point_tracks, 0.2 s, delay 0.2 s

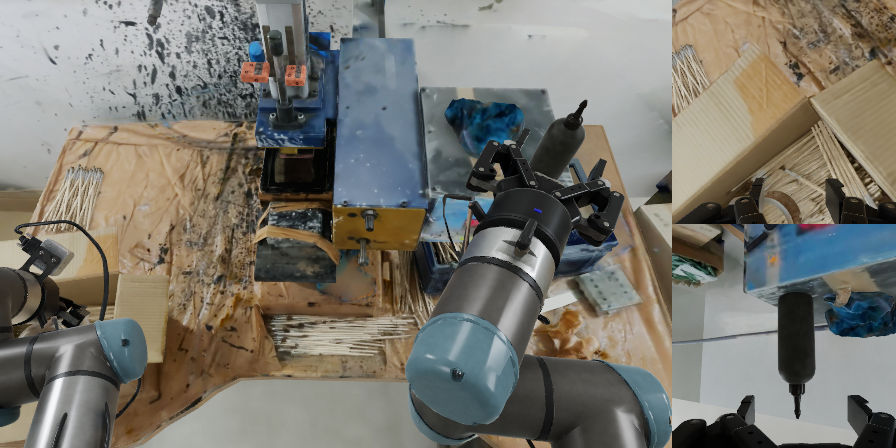R 249 -80 518, 52 -63 57, -85 -45 28, 79. L -469 135 807, -14 20 97, 83 55 1, 54. Camera 975, -1 -51 -86
0: (529.0, 220.0, 0.449)
1: (605.0, 170.6, 0.504)
2: (516.9, 134.4, 0.531)
10: (31.7, 298.5, 0.691)
11: (83.5, 313.4, 0.808)
12: (47.9, 290.1, 0.807)

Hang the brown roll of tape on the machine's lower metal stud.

0: (528.9, 219.8, 0.449)
1: (605.2, 170.5, 0.504)
2: (516.7, 134.2, 0.532)
10: (17.8, 314.1, 0.725)
11: (72.9, 314.3, 0.847)
12: (28.4, 318.3, 0.834)
